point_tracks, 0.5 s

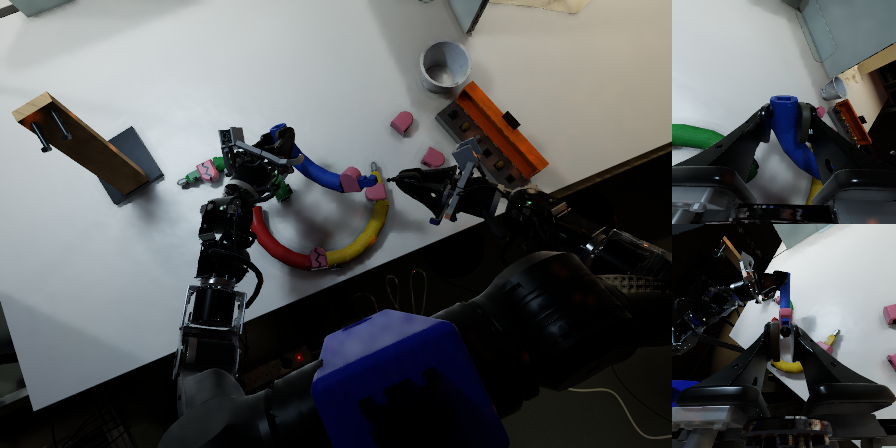R 112 -74 759, -90 -30 32, 44 -56 71, 12. L -99 -155 825, 34 -75 57, 83 -5 -56, 30. Camera 919, 0 -16 -99
0: (478.7, 199.5, 0.721)
1: (401.8, 183.4, 0.747)
2: (408.3, 173.7, 0.770)
10: (249.4, 183.6, 0.757)
11: (290.8, 134.2, 0.811)
12: (269.3, 138.5, 0.839)

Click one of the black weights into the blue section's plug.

0: (465.1, 199.3, 0.732)
1: (391.3, 181.0, 0.763)
2: (395.7, 175.1, 0.777)
10: (249.5, 183.5, 0.757)
11: (284.3, 135.4, 0.820)
12: (275.7, 137.1, 0.831)
